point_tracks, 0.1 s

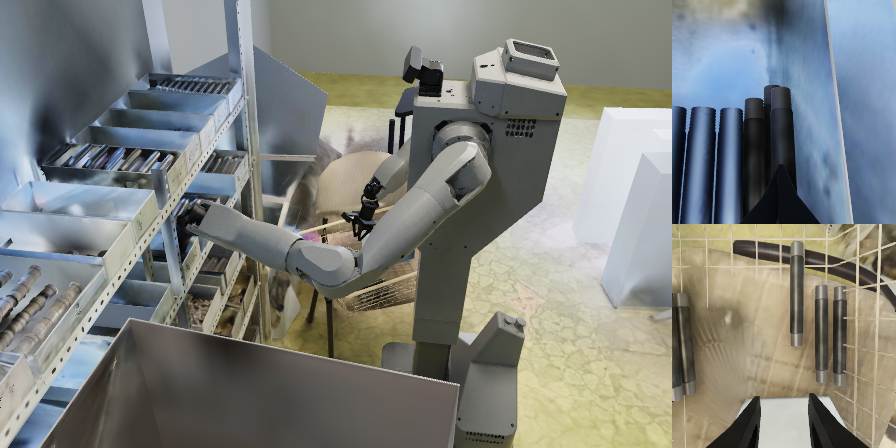R 91 51 2427, -30 86 41, -45 -51 73, 29. L -497 68 1741, -60 42 68, 18 -76 62, 0. Camera 1577, 0 -83 -56
0: (367.6, 211.1, 2.377)
1: (360.9, 239.7, 2.409)
2: (355.2, 233.3, 2.444)
10: (184.6, 230.1, 1.659)
11: (168.5, 244.3, 1.748)
12: (166.1, 249.6, 1.735)

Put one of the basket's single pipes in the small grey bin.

0: (358.9, 214.2, 2.376)
1: (352.7, 242.9, 2.407)
2: (346.9, 236.4, 2.444)
10: (182.5, 229.2, 1.662)
11: (168.6, 243.8, 1.754)
12: (166.3, 249.2, 1.742)
